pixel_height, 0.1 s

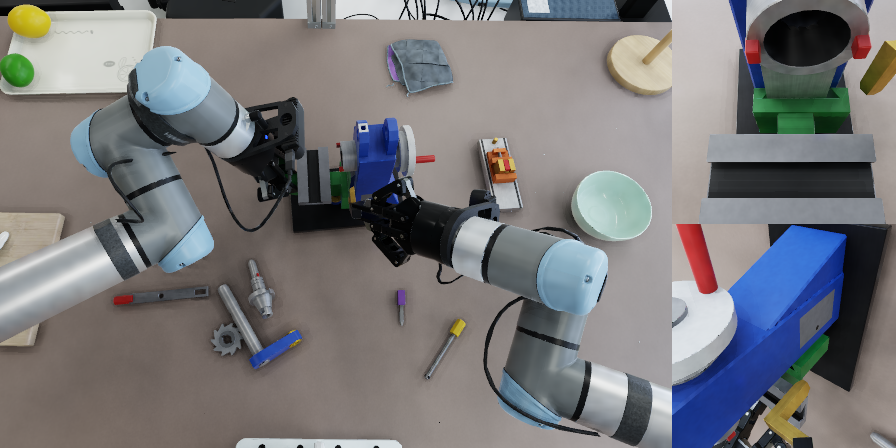R 48 612 245, -70 56 45, 3 64 -76, 14. L -69 685 330, 39 92 2, 5 0 -100, 27. Camera 774, 1 94 34, 100 -1 0

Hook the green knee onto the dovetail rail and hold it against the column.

R362211162500500500486 L292184088499496500473
